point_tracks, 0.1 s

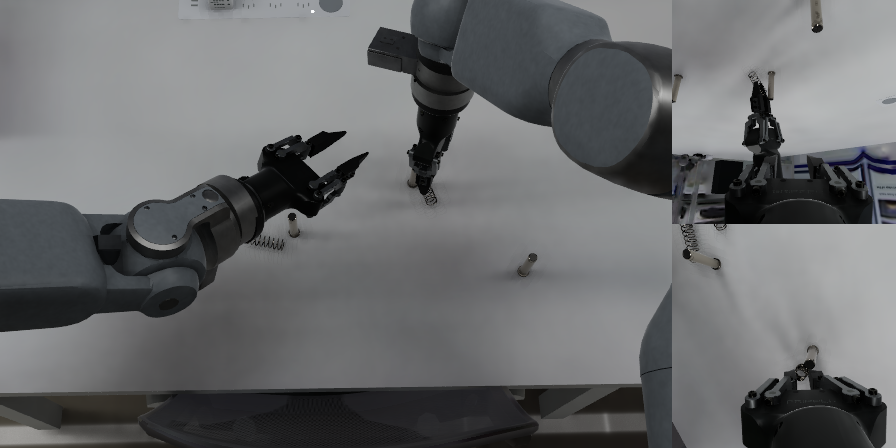R 121 -54 1073, -1 56 83, 39 -76 52, 16. L 17 -91 934, 65 -42 63, -69 -67 27, 37. Camera 1011, 0 -37 -93
0: (435.3, 126.4, 0.973)
1: (420.6, 194.3, 1.064)
2: (429.2, 175.1, 1.082)
10: (279.5, 186.8, 0.858)
11: (333.8, 132.0, 0.942)
12: (367.1, 163.1, 0.926)

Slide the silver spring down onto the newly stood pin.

0: (440.9, 125.0, 0.962)
1: (424.2, 190.1, 1.056)
2: (431.1, 174.2, 1.070)
10: (279.4, 186.9, 0.858)
11: (333.7, 132.0, 0.941)
12: (367.0, 163.0, 0.926)
